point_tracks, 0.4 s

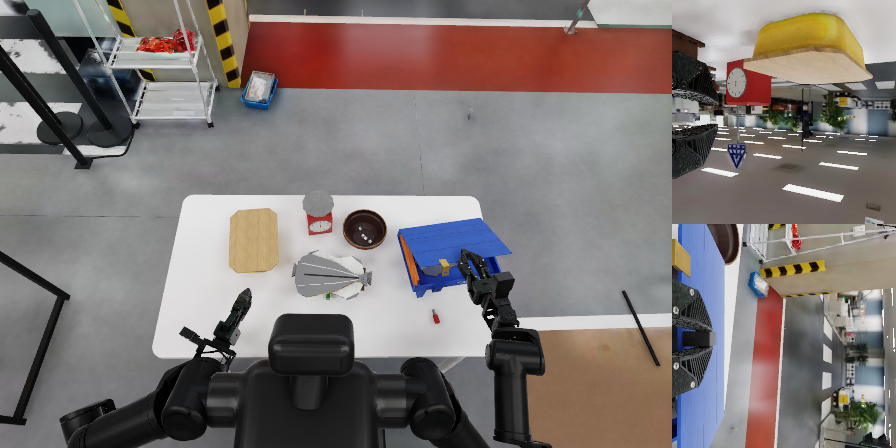R 405 97 1247, -16 -67 72, 99 -14 9, 14. L -277 219 1283, 38 -80 46, 2 -49 -87, 20. Camera 1374, 2 -49 -87
0: (482.9, 285.7, 1.161)
1: (461.2, 256.2, 1.246)
2: (471.8, 254.5, 1.249)
10: (230.6, 327.2, 1.227)
11: (248.2, 290.4, 1.266)
12: (250.3, 294.7, 1.300)

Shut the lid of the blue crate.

0: (476.2, 304.9, 1.219)
1: (458.9, 271.8, 1.291)
2: (464.8, 270.9, 1.293)
10: (230.6, 327.2, 1.227)
11: (248.2, 290.3, 1.265)
12: (250.3, 294.7, 1.301)
